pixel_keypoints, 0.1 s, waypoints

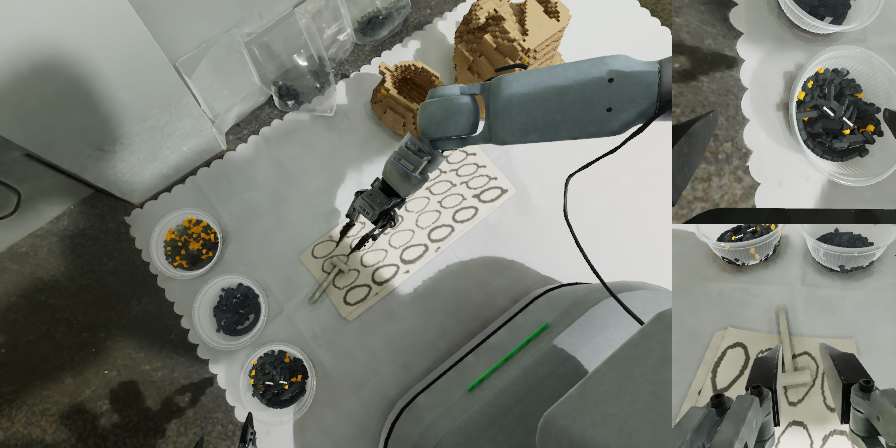R 17 46 698, -55 72 43, -74 -66 16, 27. L -184 337 608, -4 -40 92, 84 -51 -19, 101. Camera 790, 0 -23 -97

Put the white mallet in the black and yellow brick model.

R545471510516549510500528509 L369890498421777497362822500
